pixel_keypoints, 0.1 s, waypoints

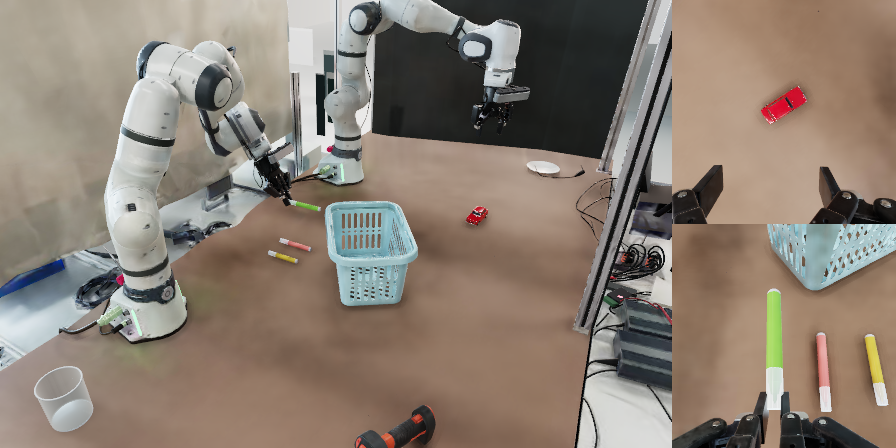R -162 -78 1589, 47 86 20, -45 44 -78, 14. L 518 -304 1593, -1 87 49, -94 16 -30, 80. Camera 857, 0 -86 -50

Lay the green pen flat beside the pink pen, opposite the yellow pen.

R440441524458485520455488527 L658326509638380512665376505
